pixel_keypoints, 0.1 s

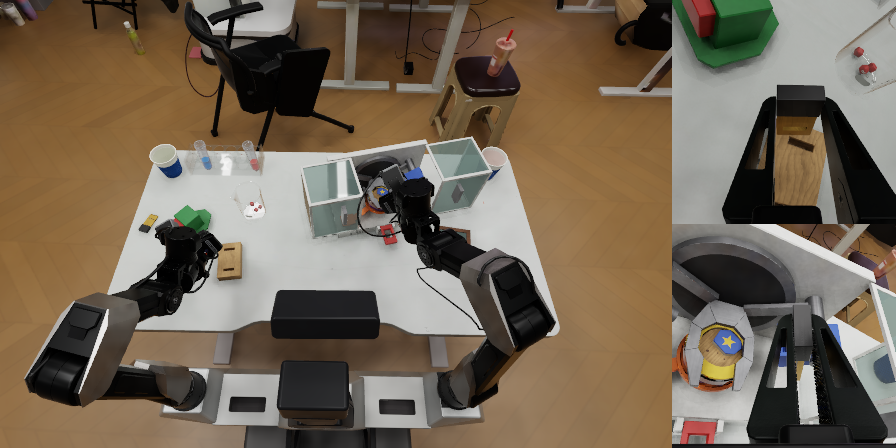R 154 -112 859, -6 -68 73, 86 -40 -31, 10. L -334 35 890, -13 -46 88, 86 -49 -12, 25. Camera 896, 1 -51 -86

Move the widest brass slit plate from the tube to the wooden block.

R572479500559435500567429503 L371570516388517502376521500
